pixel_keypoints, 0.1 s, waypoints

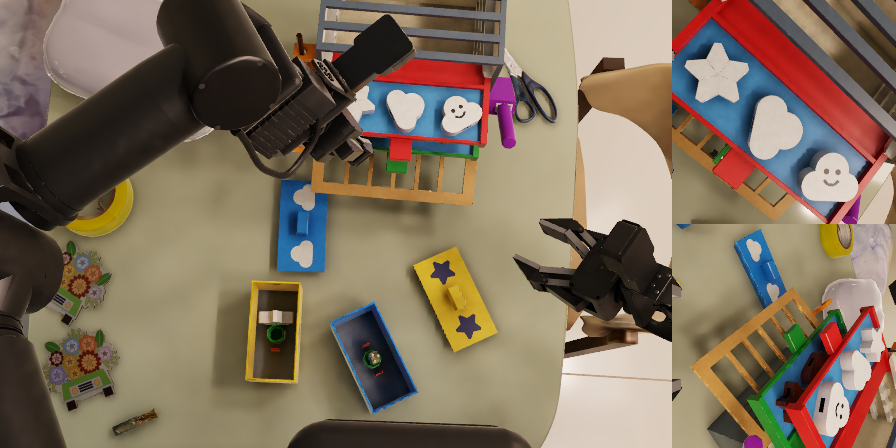R 250 28 986, -65 -36 67, 61 -78 18, 49. L 9 -116 946, 27 -3 96, 58 80 -14, 60. Camera 1168, 0 -22 -97

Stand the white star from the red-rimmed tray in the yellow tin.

R785593500683569499716499500 L490300511536362511496280511
